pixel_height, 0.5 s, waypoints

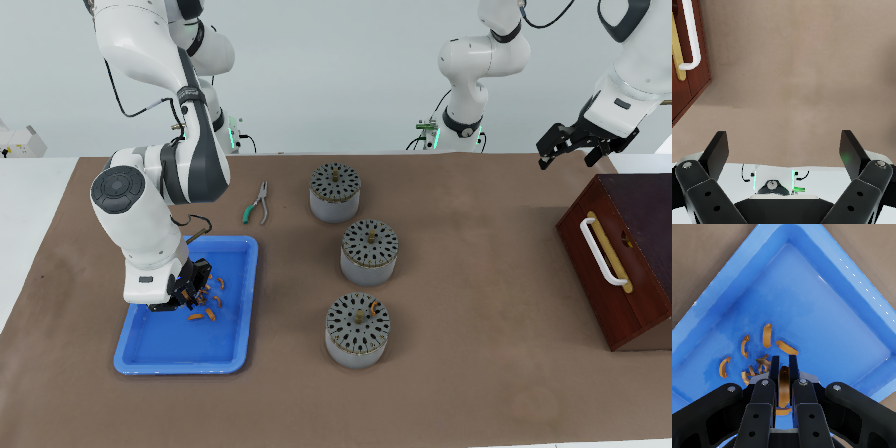R -269 751 357, 2 100 0, -70 1 -71, 10. L 442 535 543, -1 99 14, -100 0 -9, 88. Camera 865, 2 80 60, 100 -3 0

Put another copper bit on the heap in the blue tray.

R170309046500497503490
